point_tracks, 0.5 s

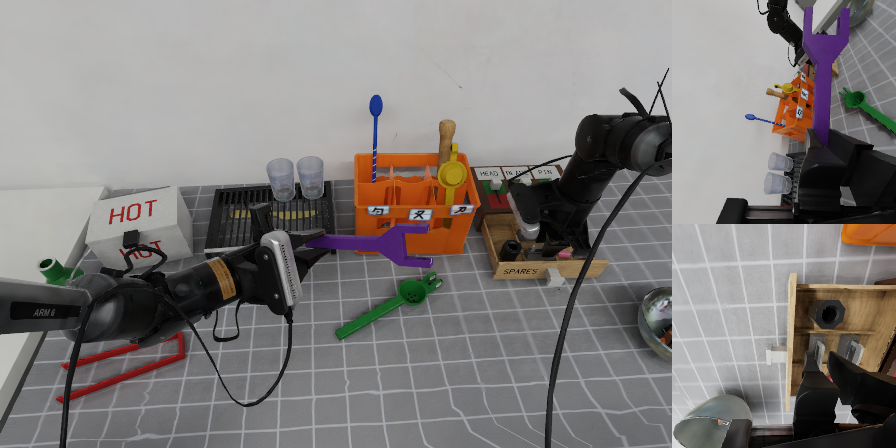R 355 34 679, 3 66 75, 0 -75 66, 23. L -25 26 549, 77 -29 57, 15 95 27, 18. Camera 589, -3 -66 -75
0: (575.6, 193.1, 0.589)
1: (550.9, 254.6, 0.665)
2: (542.1, 234.7, 0.693)
10: (237.1, 274.9, 0.481)
11: (319.7, 256.0, 0.554)
12: (315.0, 230.1, 0.543)

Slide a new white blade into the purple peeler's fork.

0: (575.5, 193.9, 0.590)
1: (548.4, 249.7, 0.673)
2: (544.3, 240.4, 0.686)
10: (238.4, 275.9, 0.480)
11: (319.9, 251.0, 0.551)
12: (317.5, 237.3, 0.545)
